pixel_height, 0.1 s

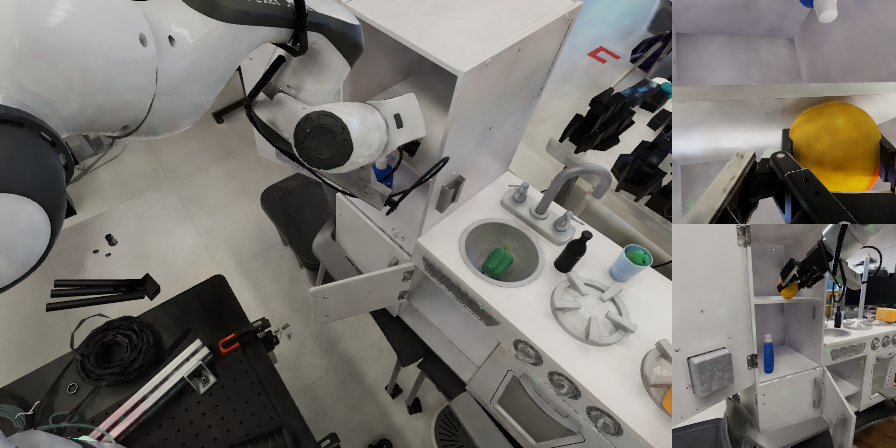R 108 540 625, 36 58 73, -84 -15 52, 57. Camera 987, 0 80 60, 100 0 0

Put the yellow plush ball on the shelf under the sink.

R395128446501500499459
